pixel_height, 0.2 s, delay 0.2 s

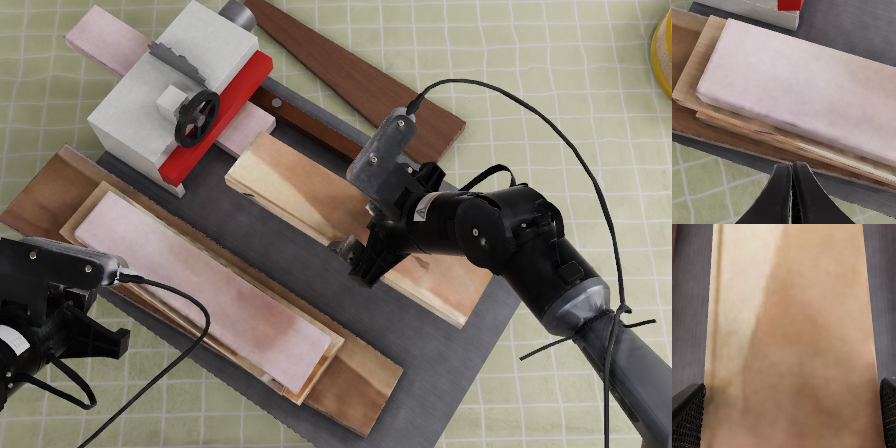R 24 758 290, -52 80 31, 54 3 84, 70. L -236 693 195, 17 79 59, 96 0 -28, 0. Camera 934, 0 93 36, 100 0 0

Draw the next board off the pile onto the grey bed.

R369211144504500503484 L146242233495504502500
